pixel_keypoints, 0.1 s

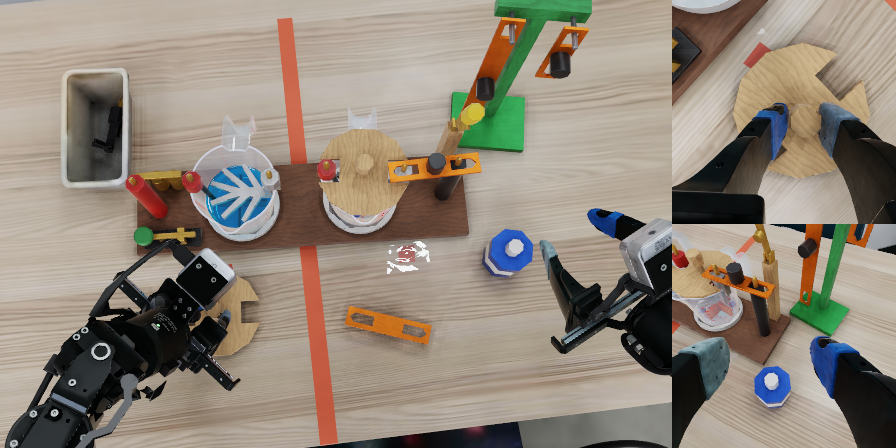R 217 11 641, -48 -65 59, 85 -52 13, 48. L -136 97 780, 34 -15 93, 74 65 -17, 17. Camera 817, 0 -25 -97

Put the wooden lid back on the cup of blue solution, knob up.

R835662500704549499767487500 L312678475384636480371618477
